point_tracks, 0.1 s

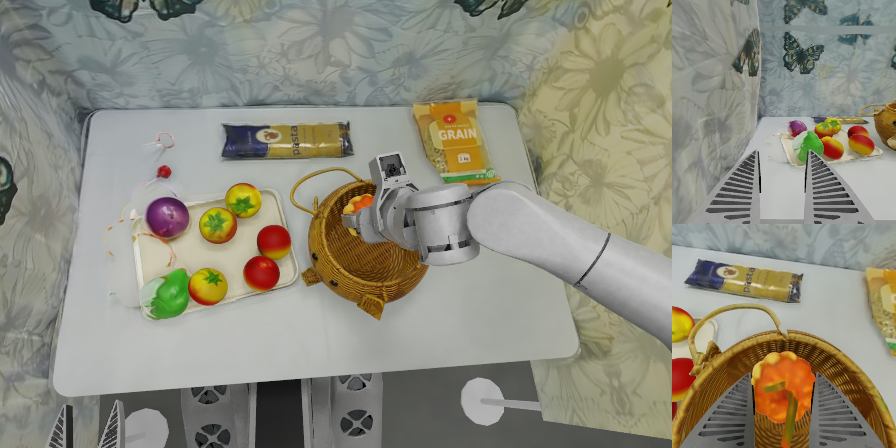R 59 -18 794, -18 -5 98, 96 -22 17, 77. L -358 278 608, -10 -86 51, 99 -5 11, 61. Camera 829, 9 -36 -93
0: (385.6, 216.1, 0.676)
1: (342.5, 219.9, 0.786)
2: (390.9, 209.1, 0.802)
10: (73.2, 513.0, 0.547)
11: (120.7, 411.2, 0.612)
12: (62.5, 416.5, 0.604)

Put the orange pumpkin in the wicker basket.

0: (379.9, 219.0, 0.708)
1: (342.7, 221.5, 0.818)
2: (382.2, 212.9, 0.832)
10: (73.2, 513.0, 0.547)
11: (120.5, 411.2, 0.612)
12: (62.5, 416.5, 0.604)
